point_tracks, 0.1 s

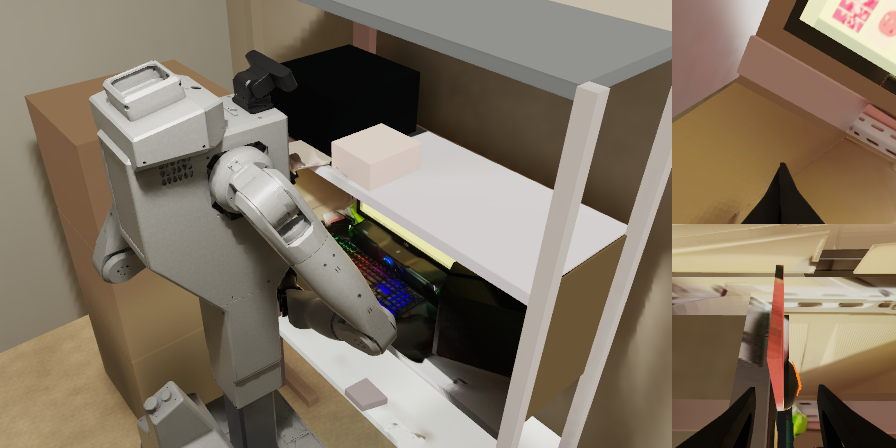R -174 130 2100, -19 -55 81, 1 -83 -56, 40. L -115 -200 2047, 75 -47 47, 40 88 26, 0. Camera 1307, 0 -83 -56
0: (288.1, 286.2, 2.003)
1: (283.6, 270.5, 2.117)
2: (282.8, 256.0, 2.084)
10: (270.5, 178.0, 1.990)
11: (301.4, 164.4, 2.049)
12: (298.9, 158.8, 2.044)

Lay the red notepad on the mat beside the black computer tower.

0: (283.3, 285.7, 2.017)
1: (278.6, 270.0, 2.131)
2: (277.7, 255.8, 2.097)
10: (270.5, 178.0, 1.990)
11: (301.4, 164.5, 2.049)
12: (298.9, 158.8, 2.044)
